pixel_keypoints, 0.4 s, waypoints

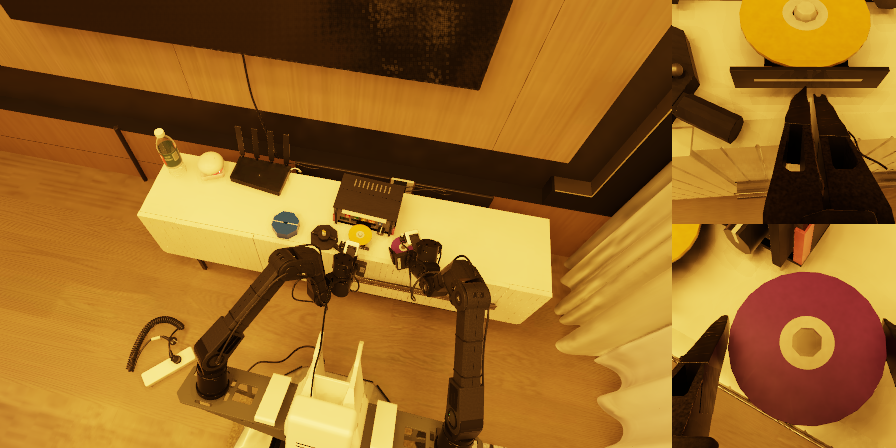R 220 78 1419, -22 -40 89, 96 -22 14, 80. L 63 93 1443, 27 -53 80, 95 26 -15, 0. Camera 1320, 1 -51 -86

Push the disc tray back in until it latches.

R582562500559539502575533498 L513559517525527515519525514
